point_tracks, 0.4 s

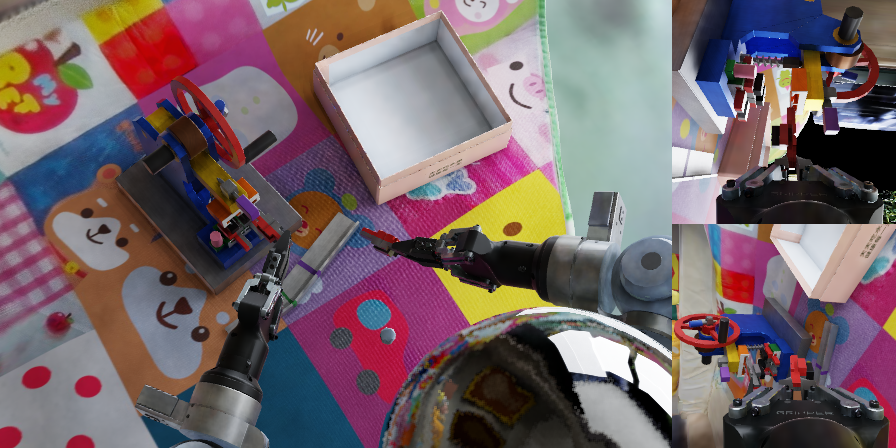R 76 28 1059, -82 -10 56, 45 49 75, 10. L -58 19 1064, 30 -87 40, -6 -44 -90, 10. Camera 1113, 0 -39 -92
0: (498.4, 261.5, 0.992)
1: (396.9, 242.4, 1.048)
2: (407.1, 254.7, 1.070)
10: (250.8, 335.2, 1.016)
11: (284.1, 234.6, 1.051)
12: (286.9, 245.5, 1.078)

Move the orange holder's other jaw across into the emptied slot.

0: (498.3, 261.6, 0.992)
1: (398.5, 244.6, 1.051)
2: (405.4, 252.7, 1.066)
10: (252.5, 337.4, 1.014)
11: (286.4, 238.3, 1.053)
12: (288.3, 245.6, 1.071)
